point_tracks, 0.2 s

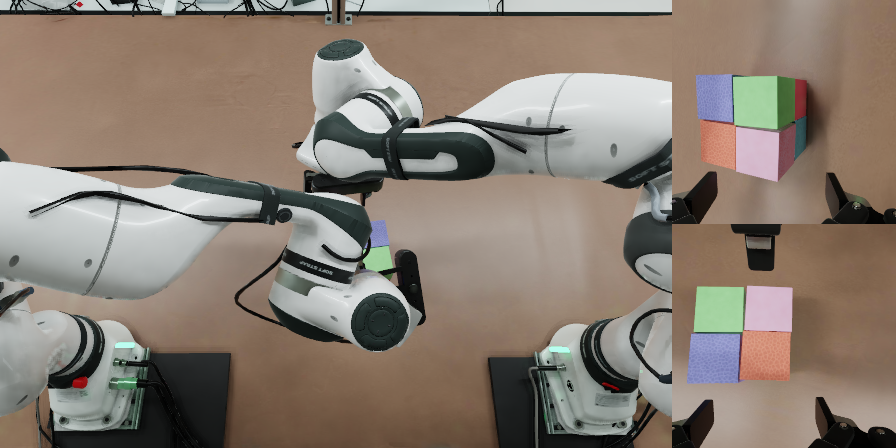R 11 -37 910, 1 62 78, -99 13 -8, 85. L 38 113 859, -3 1 100, 14 99 0, 89. Camera 1022, 0 -36 -93
0: (341.2, 164.5, 0.816)
1: (366.4, 203.3, 0.915)
2: (316.3, 209.6, 0.906)
10: (360.9, 290.7, 0.739)
11: (359.5, 309.4, 0.858)
12: (351.7, 254.3, 0.859)

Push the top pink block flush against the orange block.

0: (340.2, 149.0, 0.793)
1: (367.9, 185.7, 0.897)
2: (315.0, 192.6, 0.892)
10: (361.1, 288.5, 0.712)
11: (359.3, 315.8, 0.825)
12: (351.1, 258.3, 0.837)
